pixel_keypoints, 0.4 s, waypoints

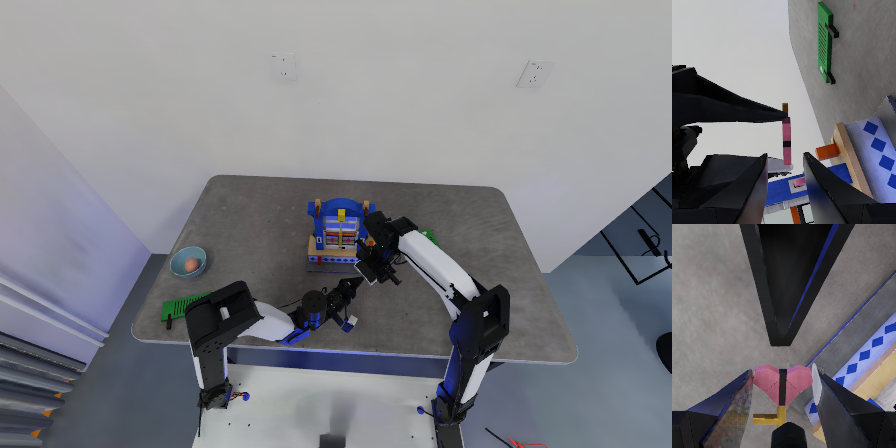R 100 147 837, -21 57 80, -63 -70 33, 37. L 68 169 824, 74 -44 50, -21 56 80, 23. Camera 890, 1 -64 -77

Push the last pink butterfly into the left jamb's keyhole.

R546544500535576507531569493 L499611518526583520531572512
